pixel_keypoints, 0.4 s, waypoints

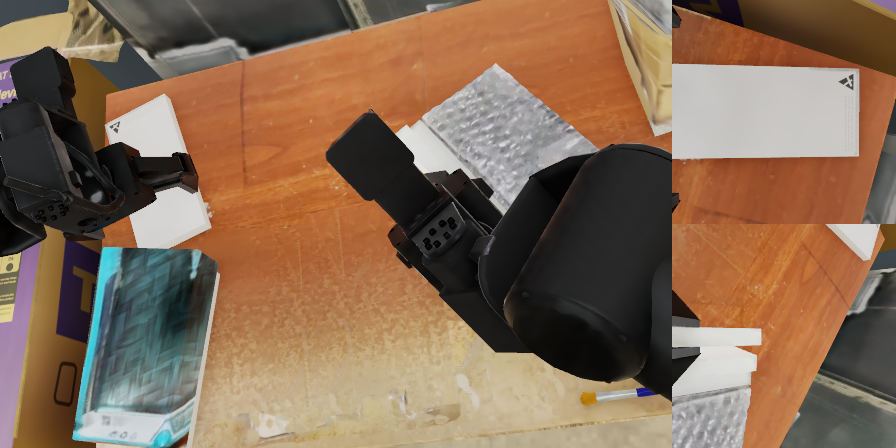R 81 -24 707, -9 -30 95, 72 -68 -15, 14. L -199 -18 840, 23 17 96, 89 -43 -13, 107. Camera 739, -29 -32 -90

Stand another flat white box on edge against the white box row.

R621524502571490503611434500 L258439500365438500269512499
